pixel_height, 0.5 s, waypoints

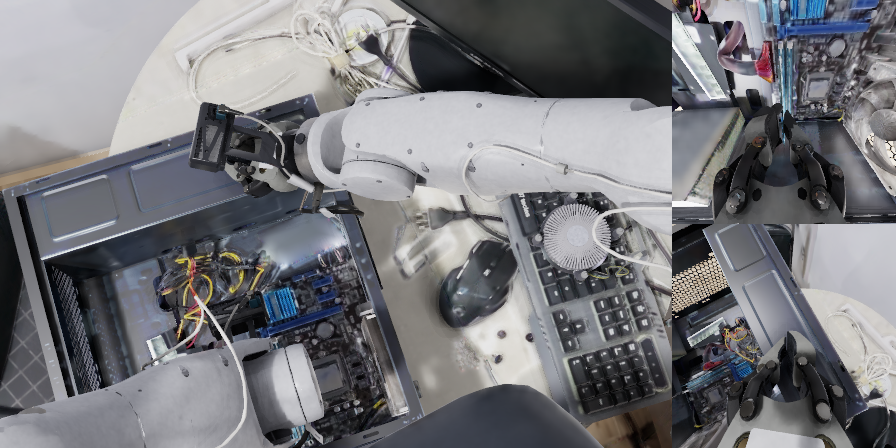R -130 1070 320, -74 67 12, 16 0 99, 0. L -70 1167 53, -2 100 5, 95 0 31, 1. Camera 1277, 0 97 22, 100 0 0

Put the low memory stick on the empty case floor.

R228163207500500500500 L271392120499500500499
